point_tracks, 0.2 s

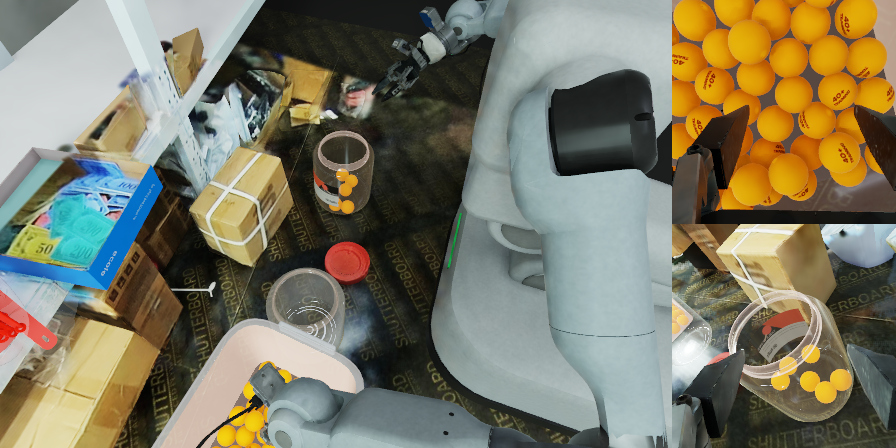R 118 -354 1126, -75 64 16, -28 -53 80, 69. L -105 389 826, -21 42 88, 69 -58 44, 68. Camera 1023, 0 -57 -82
0: (412.6, 65.1, 1.106)
1: (384.8, 100.5, 1.090)
2: (373.1, 91.5, 1.161)
10: (290.2, 415.6, 0.720)
11: (299.8, 399.2, 0.845)
12: (267.3, 433.6, 0.807)

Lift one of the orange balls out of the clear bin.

0: (409.1, 64.5, 1.099)
1: (381.4, 99.2, 1.082)
2: (370.7, 92.8, 1.145)
10: (291.0, 418.8, 0.735)
11: (301.0, 408.0, 0.855)
12: (273.3, 437.0, 0.822)
